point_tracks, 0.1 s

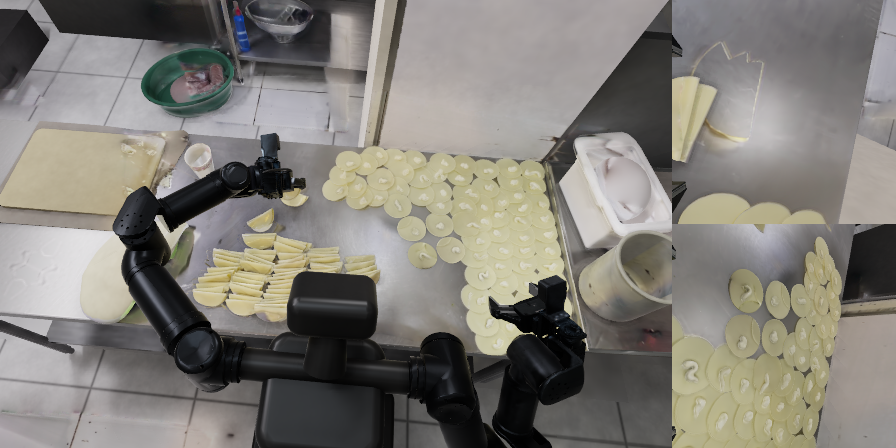R 423 166 1029, -27 -41 87, 95 -26 17, 107. L -149 -113 1276, 15 4 99, 98 -10 -14, 87. Camera 1148, 2 -47 -88
0: (539.8, 320.3, 0.925)
1: (483.5, 298.1, 1.018)
2: (528.2, 283.6, 1.040)
10: (276.4, 181.6, 1.158)
11: (304.6, 185.2, 1.269)
12: (270.9, 189.2, 1.284)

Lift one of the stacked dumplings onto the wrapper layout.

10: (276.0, 180.8, 1.155)
11: (303.8, 184.4, 1.267)
12: (271.1, 188.4, 1.281)
